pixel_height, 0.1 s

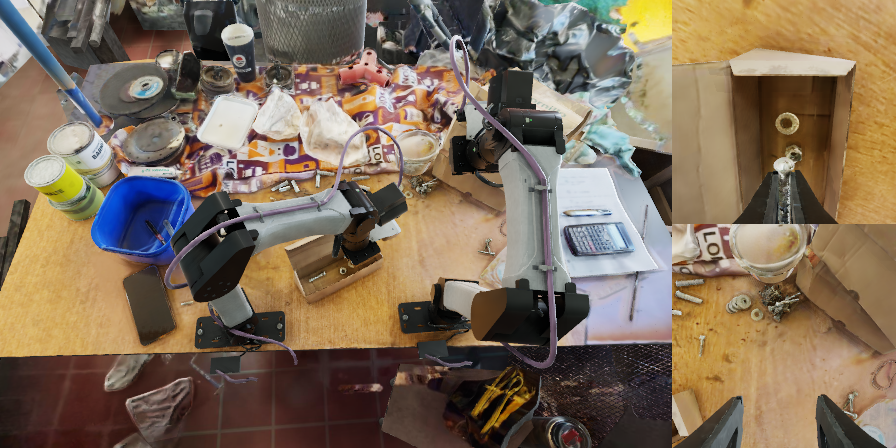R 252 599 448, -3 88 47, 100 -1 7, 37. L 43 780 330, 5 99 11, 48 7 -87, 6. Camera 874, 0 89 45, 100 0 0

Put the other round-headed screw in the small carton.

R463161276500500500501 L359252061506501496496
